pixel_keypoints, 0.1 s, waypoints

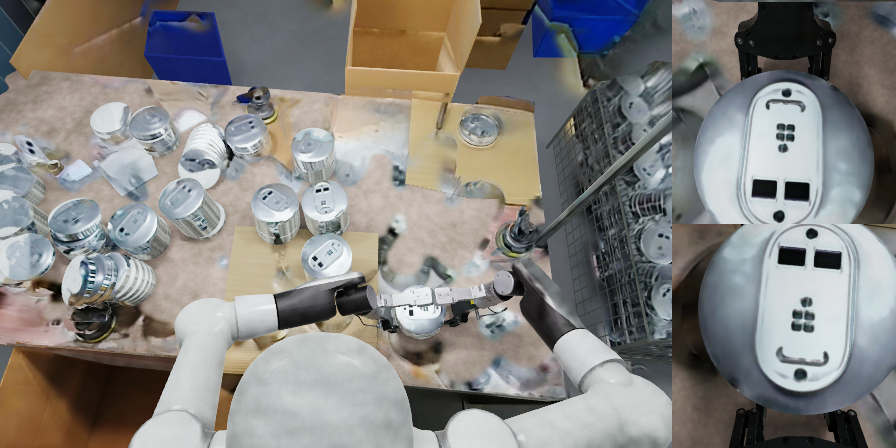R 311 248 1193, -44 42 79, -10 -90 42, 50. L 160 261 1190, 46 33 83, 11 90 -42, 53. Camera 1214, -1 -41 -91

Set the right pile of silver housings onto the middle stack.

R631611499604645500600612497 L538626494558654495554620492
